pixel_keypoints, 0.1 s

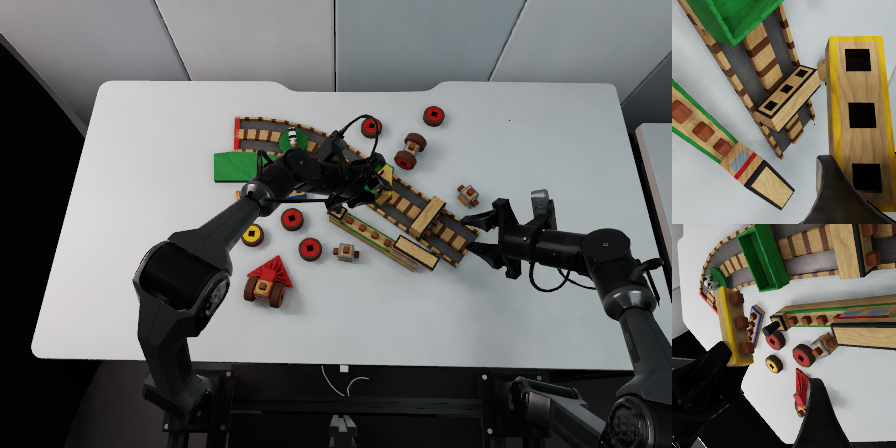R 244 17 800, -61 -13 78, 30 87 38, 48. L 82 -64 857, 72 16 68, 62 -58 -53, 31. Camera 954, 0 -37 -93

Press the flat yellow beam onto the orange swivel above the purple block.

R680502523614466515613518494 L501439464561446449553473431
